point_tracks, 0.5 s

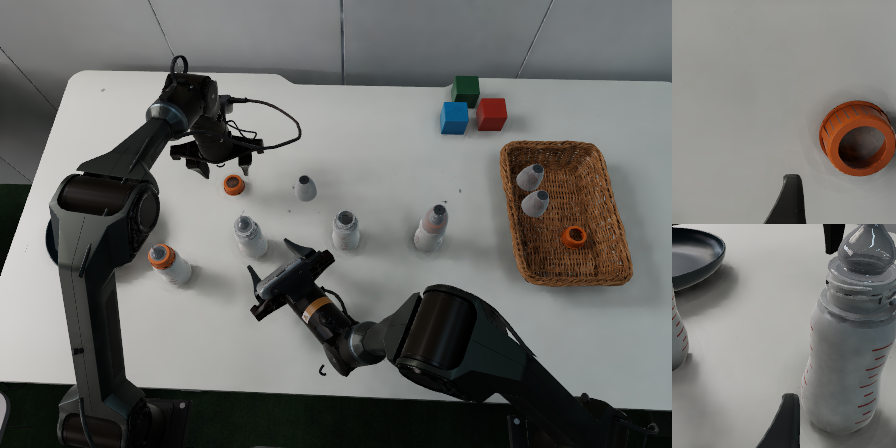R -114 62 843, -61 -56 57, 77 -58 25, 73. L -213 -106 921, 2 41 91, 100 -7 1, 68. Camera 858, -2 -41 -91
0: (311.0, 303.1, 0.775)
1: (250.5, 275.1, 0.831)
2: (292.7, 243.6, 0.855)
10: (209.7, 133.5, 0.811)
11: (248.8, 167.9, 0.921)
12: (203.2, 170.9, 0.921)

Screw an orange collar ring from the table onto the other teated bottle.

0: (302.8, 298.6, 0.796)
1: (244.5, 271.5, 0.853)
2: (286.2, 240.8, 0.876)
10: (212.4, 139.1, 0.828)
11: (247.2, 172.6, 0.937)
12: (208.6, 175.0, 0.937)
